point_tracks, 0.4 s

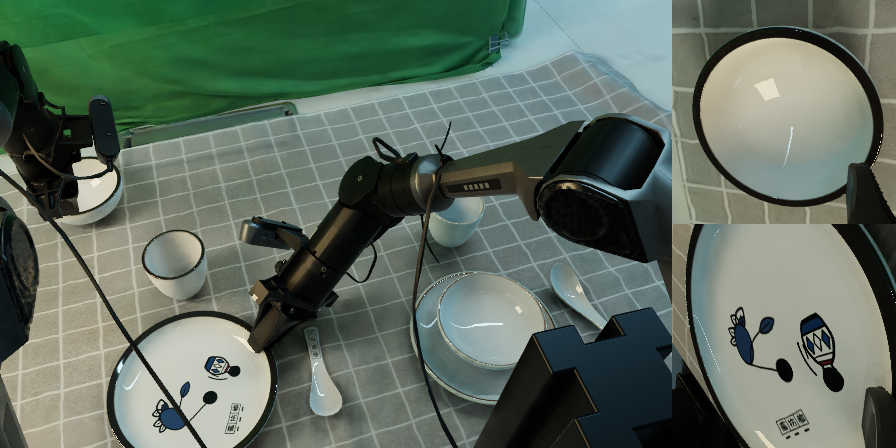R -87 135 704, -59 78 23, 51 14 85, 9. L -341 -38 754, -7 46 88, 28 86 -43, 33. Camera 661, 0 -63 -77
0: (321.9, 261.0, 0.676)
1: (255.0, 338.7, 0.691)
2: (270.2, 338.0, 0.716)
10: (30.5, 138.2, 0.648)
11: (68.8, 212.0, 0.743)
12: (65.3, 177.0, 0.765)

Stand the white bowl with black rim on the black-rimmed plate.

0: (320.8, 264.8, 0.677)
1: (257.4, 343.1, 0.696)
2: (267.8, 342.5, 0.713)
10: (30.1, 137.3, 0.646)
11: (68.4, 210.7, 0.742)
12: (65.0, 176.0, 0.764)
